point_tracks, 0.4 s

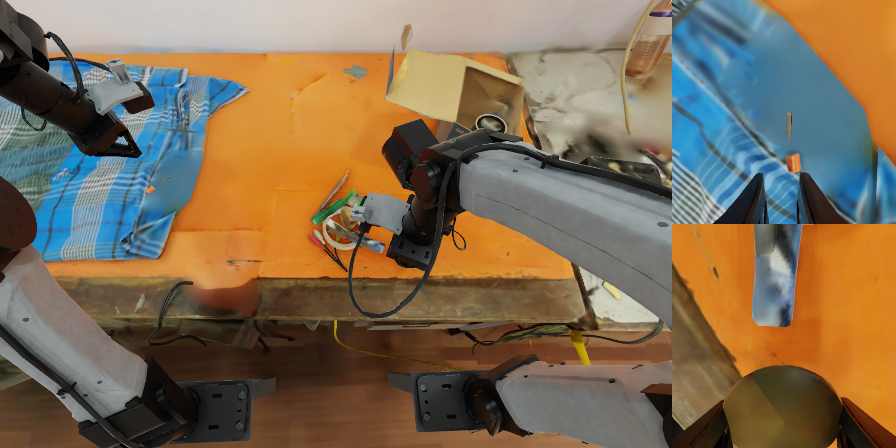R 124 43 535, -2 42 91, 38 -83 40, 53. L -367 -136 554, 18 26 95, 68 66 -31, 18. Camera 567, 2 -41 -91
0: (427.6, 218.3, 0.427)
1: (401.5, 267.7, 0.521)
2: (413.7, 231.2, 0.550)
10: (62.0, 106.3, 0.440)
11: (135.6, 154.0, 0.548)
12: (125.5, 141.5, 0.560)

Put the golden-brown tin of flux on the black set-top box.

0: (432.2, 215.2, 0.418)
1: (408.1, 254.5, 0.521)
2: (413.6, 238.6, 0.533)
10: (61.8, 106.2, 0.440)
11: (135.6, 153.9, 0.548)
12: (125.3, 141.3, 0.560)
